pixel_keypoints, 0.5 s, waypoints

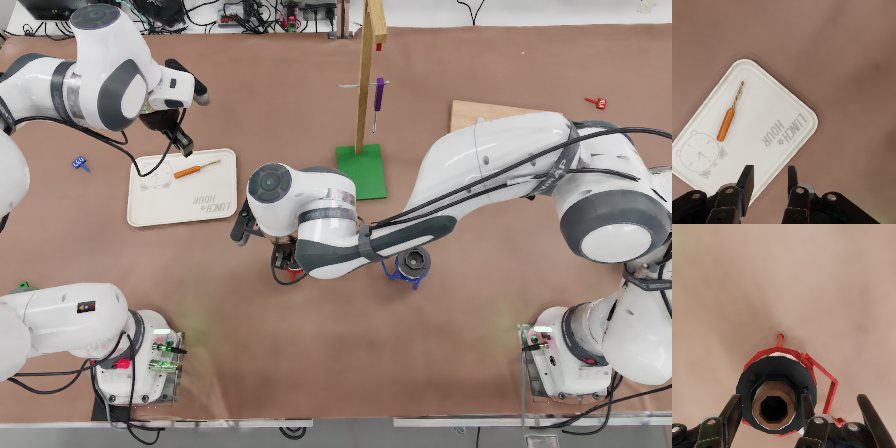R -102 59 938, 0 35 94, 29 -90 34, 50. L -348 -173 904, 1 35 94, 72 65 -25, 28. Camera 1045, -1 -36 -93

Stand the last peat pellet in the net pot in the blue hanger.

R451512500452560499462516501 L325338500355397499340376501
